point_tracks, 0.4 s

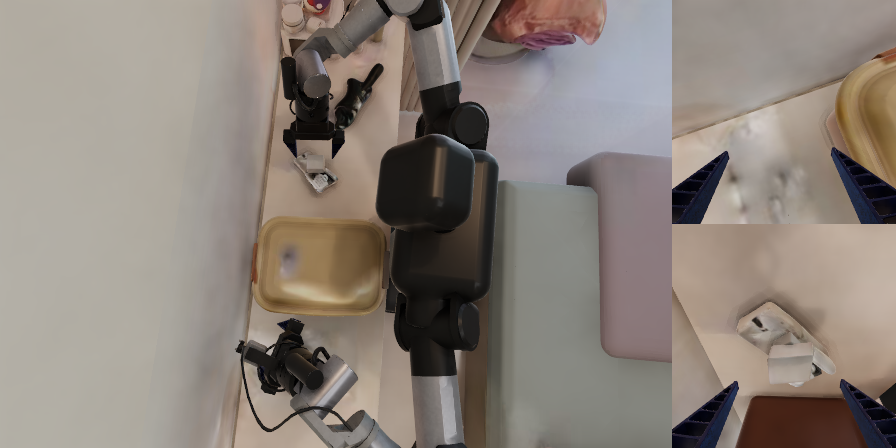R -63 -202 1180, -3 50 86, 100 1 3, 103. L -159 296 983, -52 -7 85, 39 -91 16, 103. Camera 1227, 0 -17 -98
0: (313.7, 125.6, 1.076)
1: (293.3, 154.5, 1.178)
2: (335.6, 155.3, 1.182)
10: (291.8, 363.2, 0.881)
11: (281.2, 321.4, 0.994)
12: (260.3, 369.9, 0.973)

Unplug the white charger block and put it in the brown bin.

0: (313.9, 132.1, 1.100)
1: (293.8, 159.8, 1.202)
2: (335.2, 160.6, 1.205)
